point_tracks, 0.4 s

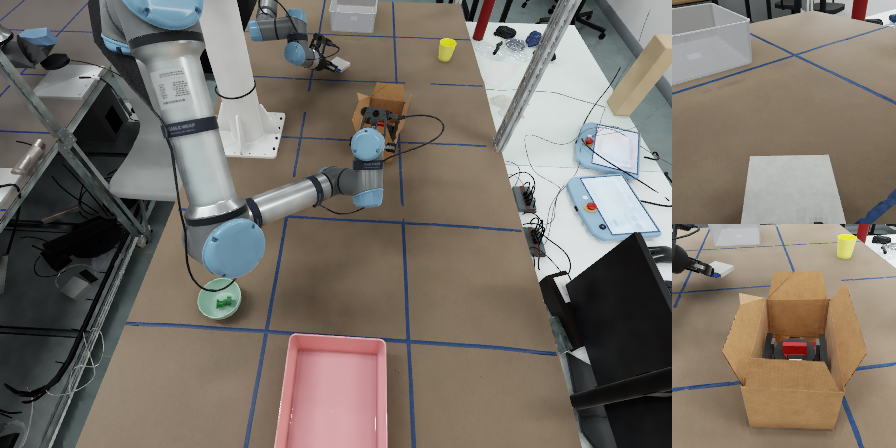R 124 -254 1156, 17 -21 96, 97 19 -13, 45. L -17 -713 1632, 47 -22 86, 79 53 -30, 30. Camera 1010, 0 -57 -82
0: (371.8, 144.6, 1.041)
1: (364.7, 143.0, 1.160)
2: (384.6, 146.3, 1.152)
10: (318.8, 61.7, 1.530)
11: (336.7, 68.3, 1.625)
12: (327.9, 63.9, 1.640)

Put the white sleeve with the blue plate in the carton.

0: (371.8, 144.6, 1.041)
1: (364.8, 143.0, 1.160)
2: (384.5, 146.2, 1.152)
10: (326.4, 43.9, 1.419)
11: (343.2, 55.1, 1.518)
12: (341.0, 51.4, 1.522)
